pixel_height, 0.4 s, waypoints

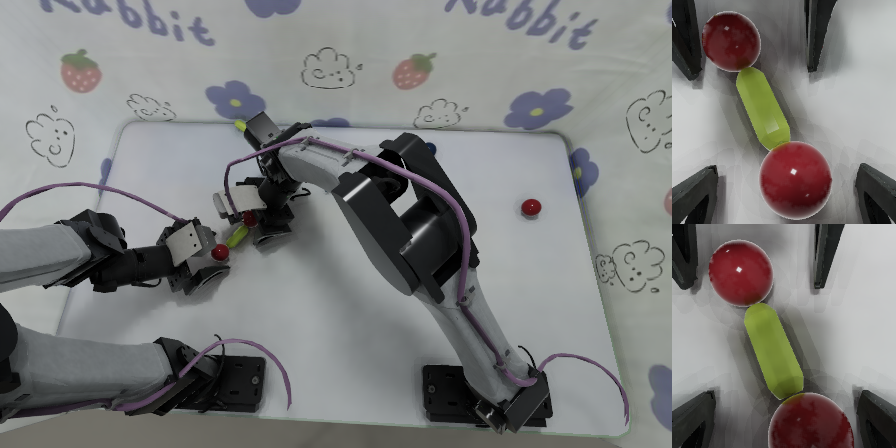R -186 591 207, -60 71 -36, -49 2 87, 73. L -249 586 149, 62 71 34, 46 2 -89, 73. Camera 606, -2 94 33, 100 2 0

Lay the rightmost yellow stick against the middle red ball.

R253214031502503502500 L213253025499499500499
